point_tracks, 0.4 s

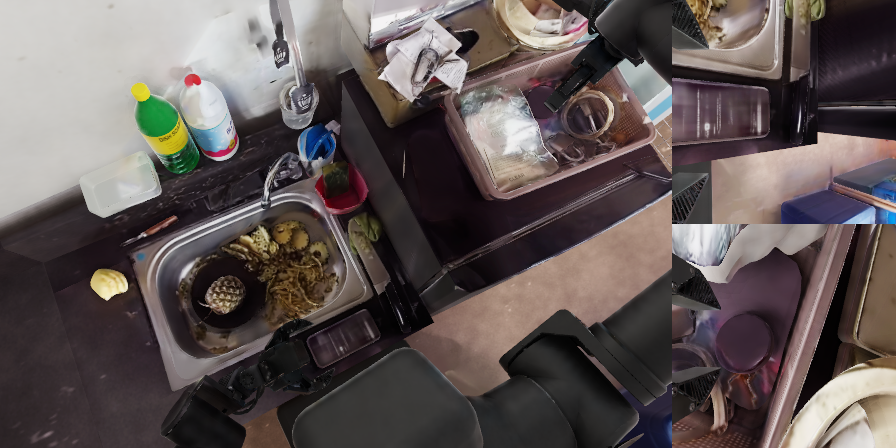R 430 -241 860, -2 26 97, 76 -62 18, 53. L -26 272 1006, 63 -10 77, 45 85 -26, 102. Camera 1134, 0 -30 -96
0: (597.9, 59.7, 0.744)
1: (548.3, 108.9, 0.853)
2: (573.8, 87.3, 0.866)
10: (285.9, 363.8, 0.914)
11: (336.7, 371.5, 0.990)
12: (312.5, 320.9, 1.022)

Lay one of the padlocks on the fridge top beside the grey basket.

0: (612.0, 79.1, 0.737)
1: (563.1, 127.8, 0.846)
2: (584.1, 102.1, 0.860)
10: (285.9, 363.8, 0.914)
11: (336.8, 371.6, 0.990)
12: (312.5, 320.7, 1.022)
